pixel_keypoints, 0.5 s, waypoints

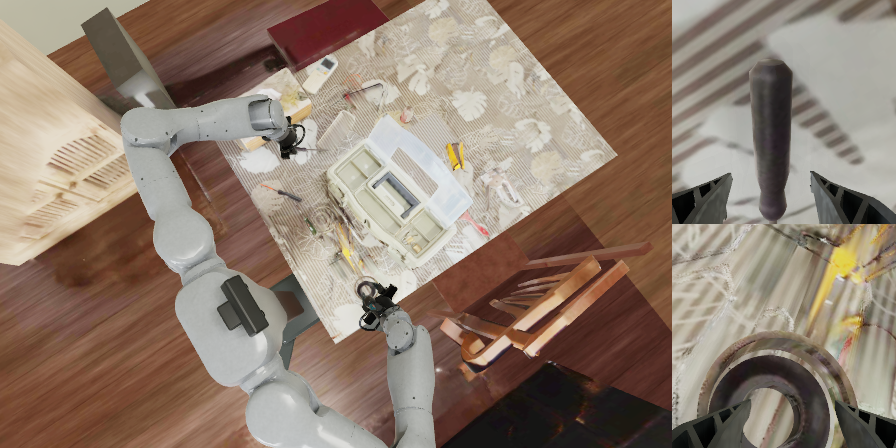R 104 209 1164, -34 -39 86, 58 -81 -14, 40. L -132 -264 1258, 26 18 95, 2 -98 18, 38. Camera 1213, 0 -19 -98

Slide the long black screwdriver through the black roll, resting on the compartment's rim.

R553621509532600507539585512 L449367508463379507462397508
